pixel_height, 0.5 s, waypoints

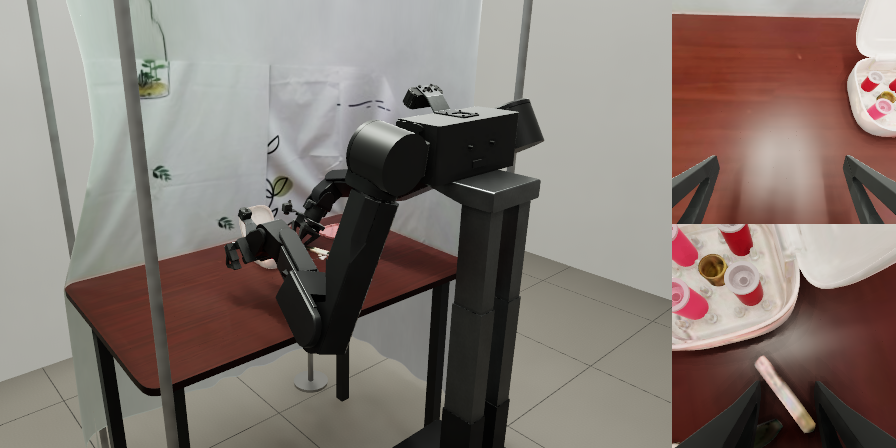R -119 685 1692, -48 85 -23, -42 1 91, 40. L -236 614 1417, -49 64 59, 77 0 64, 97. Camera 699, 0 34 94, 100 0 0

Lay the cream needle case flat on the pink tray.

R297245013501499500460 L246259084500500500503
